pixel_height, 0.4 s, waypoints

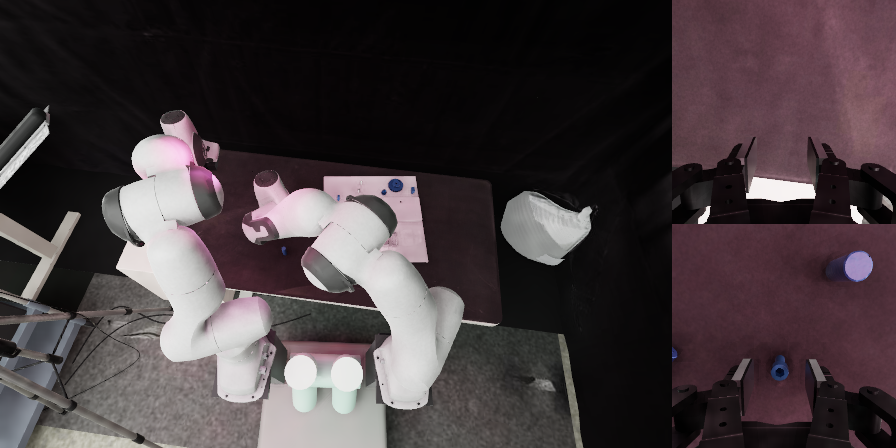R -187 1169 591, 0 100 0, -72 0 -70, 36. L -457 1088 746, 0 100 0, 2 0 -100, 36. Camera 1209, 2 88 47, 100 -2 0

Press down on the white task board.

R280226069500500500501 L207182122500500501501
